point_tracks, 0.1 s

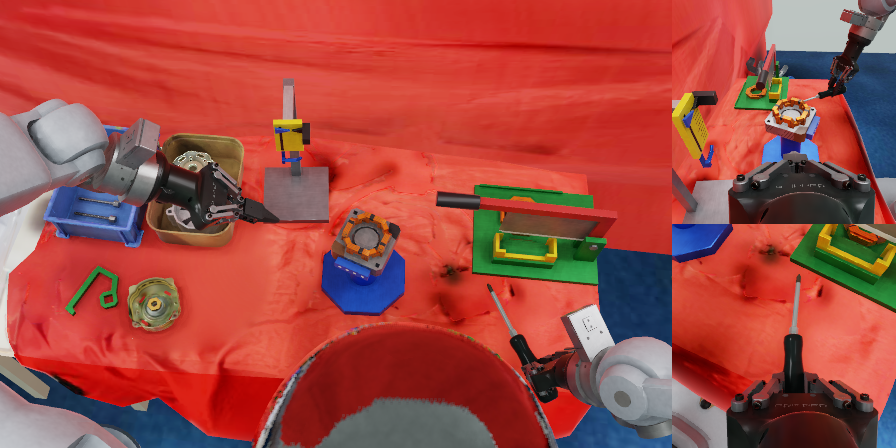R 293 213 1120, -16 12 98, 91 -37 19, 22. L -87 -7 1038, 82 29 50, -3 89 -46, 0. Camera 1107, 0 -46 -89
0: (568.2, 371.3, 1.002)
1: (519.2, 371.2, 1.116)
2: (543.2, 360.0, 1.124)
10: (195.2, 192.0, 0.978)
11: (273.3, 225.2, 1.033)
12: (274.3, 212.5, 1.042)

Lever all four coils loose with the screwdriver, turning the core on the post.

0: (567.5, 371.2, 1.002)
1: (524.8, 368.3, 1.118)
2: (536.3, 362.9, 1.122)
10: (195.1, 192.0, 0.978)
11: (273.3, 225.1, 1.033)
12: (274.3, 212.4, 1.042)
